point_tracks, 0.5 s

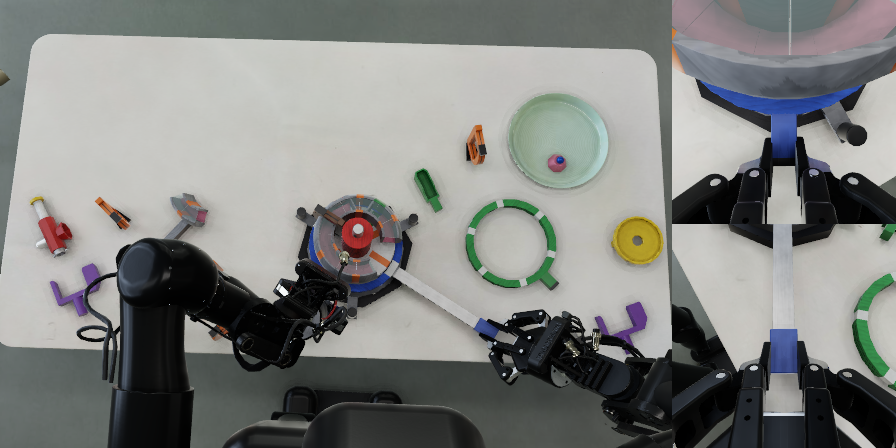R 266 185 1278, -56 -21 81, 55 -81 17, 24. L -27 129 1291, 19 -8 98, 83 54 -12, 18. Camera 1358, 0 -21 -98
0: (545.4, 355.8, 1.182)
1: (484.1, 342.3, 1.275)
2: (497.4, 320.7, 1.282)
10: (304.2, 311.8, 1.173)
11: (329.5, 304.5, 1.288)
12: (311.1, 292.3, 1.293)

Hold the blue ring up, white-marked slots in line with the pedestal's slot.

0: (536.2, 349.8, 1.184)
1: (479.3, 330.9, 1.279)
2: (485.3, 321.2, 1.282)
10: (304.1, 311.7, 1.173)
11: (325.0, 301.5, 1.289)
12: (315.4, 295.1, 1.292)
